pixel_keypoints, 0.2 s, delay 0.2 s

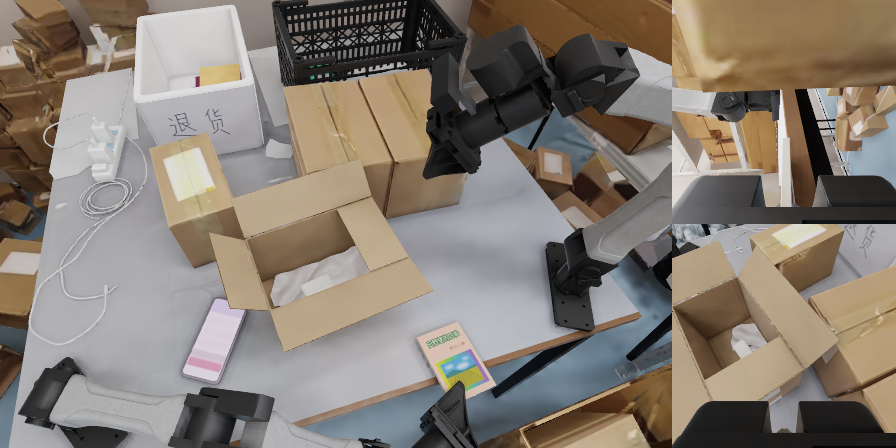R 154 -82 645, -70 31 64, 18 -80 58, 0. L 220 298 716, 78 -46 43, -7 61 79, 7. Camera 766, 0 -58 -81

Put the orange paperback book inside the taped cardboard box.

R664377500593432500594419500 L581798392630728395634722401
